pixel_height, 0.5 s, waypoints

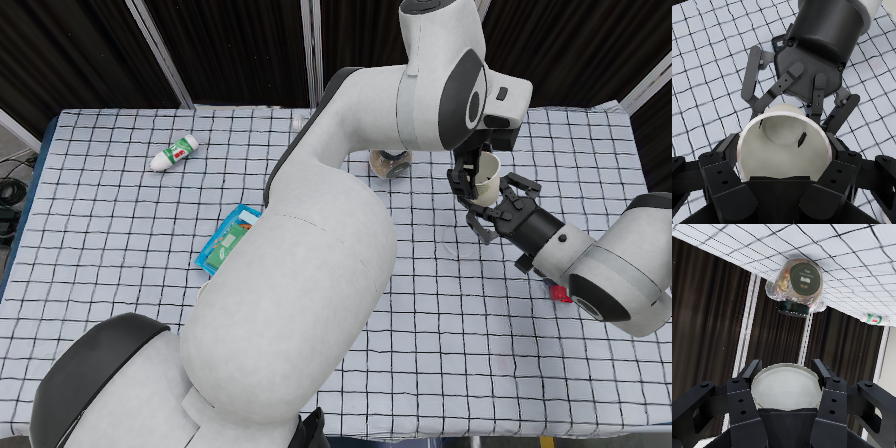R 241 685 326, -64 21 74, -72 18 -67, 45. L 230 630 325, 40 90 -18, -41 0 -91, 72. Camera 858, -1 94 35, 100 1 0

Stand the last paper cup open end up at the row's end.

R475187173501500500540 L479175227500500500485
